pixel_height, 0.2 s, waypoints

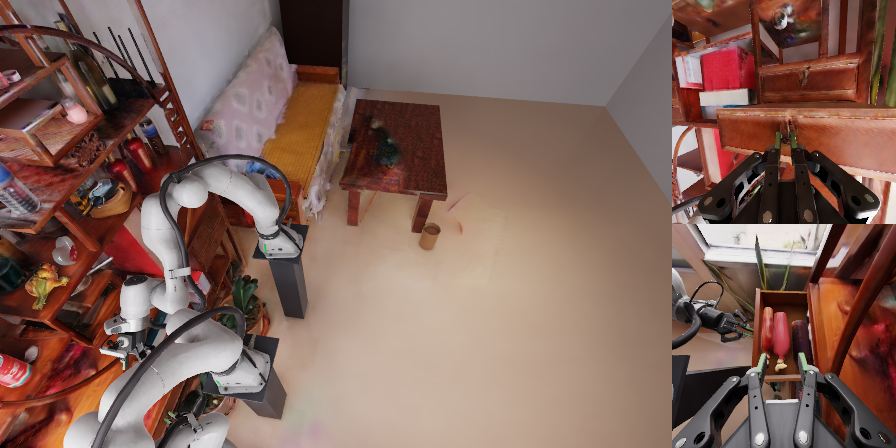R -733 1241 338, -15 77 -62, -99 -8 14, 54. L -644 1450 210, -87 24 43, -44 -1 -90, 17. Camera 1499, 0 78 63, 100 0 0

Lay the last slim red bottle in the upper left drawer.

R149344265503501506499 L175418049500501500483
